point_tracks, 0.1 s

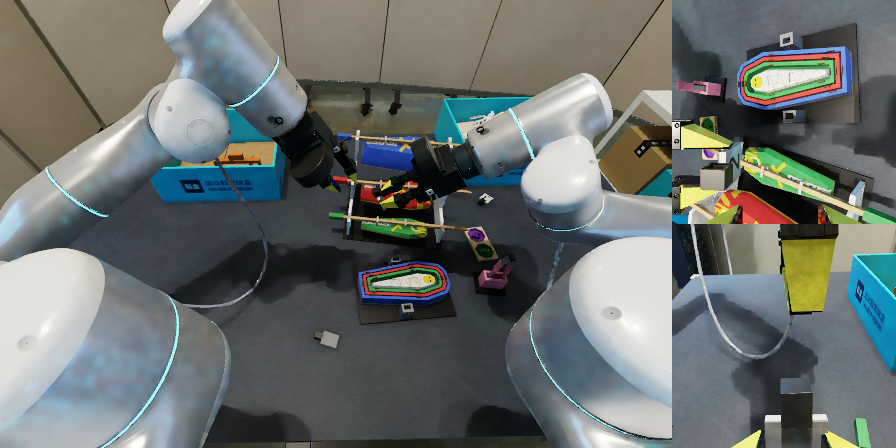R 107 -55 669, -82 36 45, -2 -79 62, 29. L 22 -87 644, 55 50 67, -84 36 41, 40. Camera 736, 0 -61 -79
0: (439.2, 174.4, 0.616)
1: (386.9, 207.2, 0.654)
2: (384.3, 190.4, 0.684)
10: (311.8, 142.9, 0.564)
11: (334.4, 188.0, 0.657)
12: (359.0, 175.8, 0.632)

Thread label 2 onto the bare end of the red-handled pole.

0: (439.1, 174.2, 0.615)
1: (385.9, 201.9, 0.662)
2: (384.8, 195.1, 0.675)
10: (337.8, 138.5, 0.547)
11: (351.6, 186.6, 0.642)
12: (378.8, 176.2, 0.621)
